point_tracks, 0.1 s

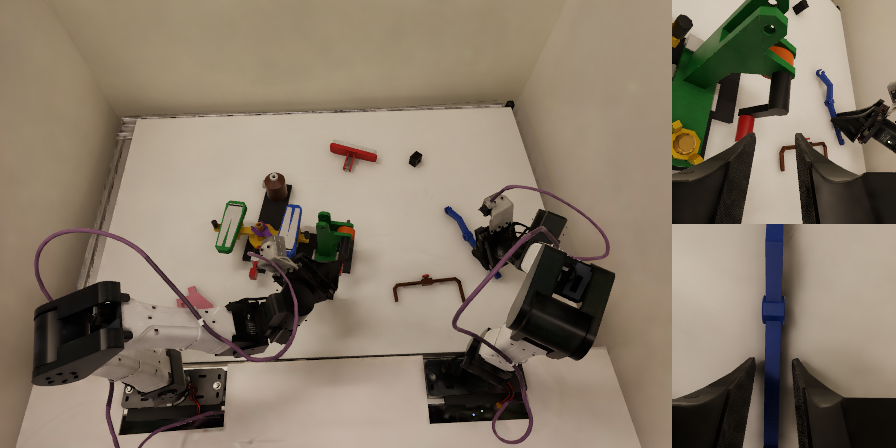R 345 58 1031, -35 -24 91, 87 -44 22, 29. L -14 86 881, 34 -66 67, 68 -33 -66, 32. Camera 945, -1 -51 -86
0: (517.3, 264.4, 0.922)
1: (472.5, 252.7, 1.025)
2: (488.9, 243.6, 1.036)
10: (306.4, 312.9, 0.800)
11: (337.6, 262.6, 0.864)
12: (320.6, 269.3, 0.898)

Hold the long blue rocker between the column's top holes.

0: (515.8, 263.7, 0.925)
1: (471.8, 252.8, 1.030)
2: (488.1, 244.1, 1.041)
10: (306.4, 312.9, 0.800)
11: (337.7, 262.7, 0.864)
12: (320.7, 269.4, 0.898)
